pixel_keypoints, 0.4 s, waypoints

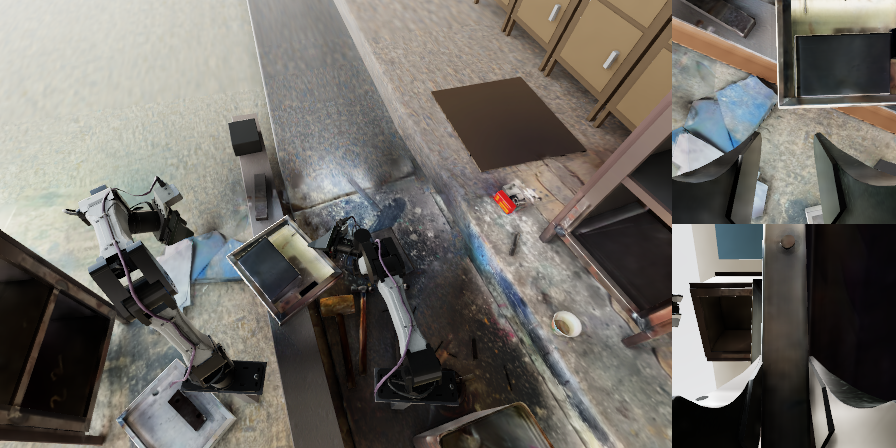R -85 82 1243, -96 -23 16, 0 55 83, 33. L -417 9 960, 63 -11 77, 64 64 -44, 42. Camera 1362, 0 -56 -83

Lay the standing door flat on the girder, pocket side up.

R502551494470540503470544481 L306513500356515500346494500
